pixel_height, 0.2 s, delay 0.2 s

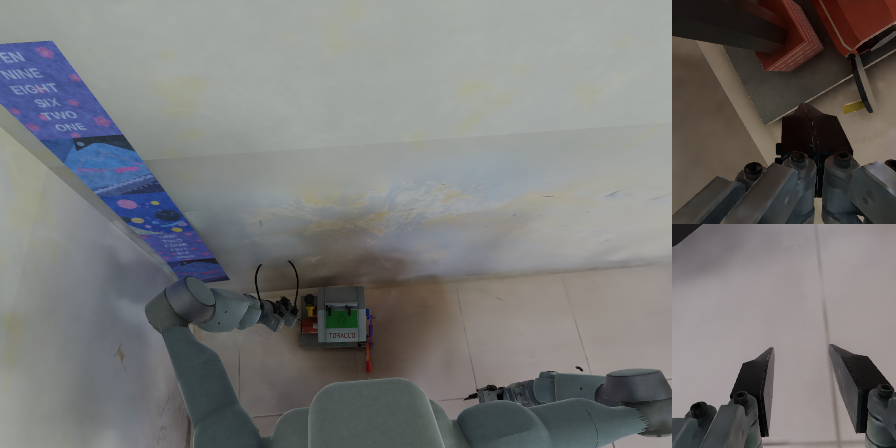R 409 1491 44, -57 82 -10, -8 7 99, 35. L -148 1503 355, 43 87 23, -43 43 -79, 0. Camera 1572, -1 91 41, 100 1 0

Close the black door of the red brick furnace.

R482418074504484494501 L297310068500500500500
